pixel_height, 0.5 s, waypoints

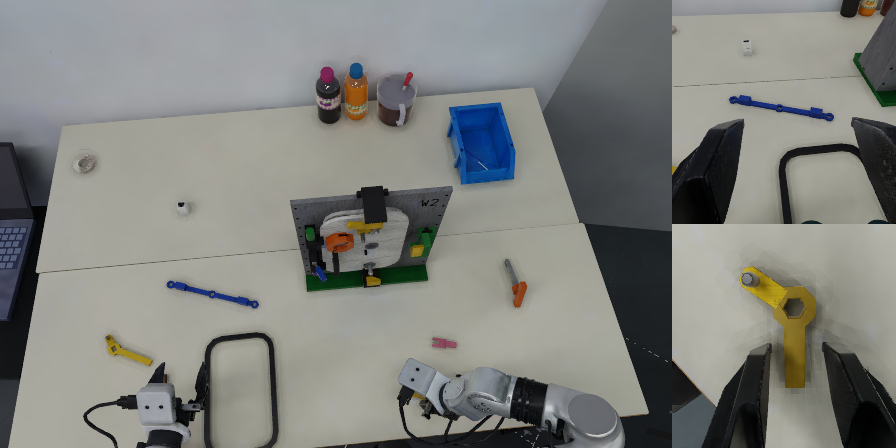R 150 1000 127, -24 96 12, 49 2 87, 29. L -269 837 150, 0 33 94, 100 -1 0, 61. Camera 1017, -2 90 44, 100 2 0

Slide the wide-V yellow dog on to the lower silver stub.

R427396013500500500497 L182369180500500500501
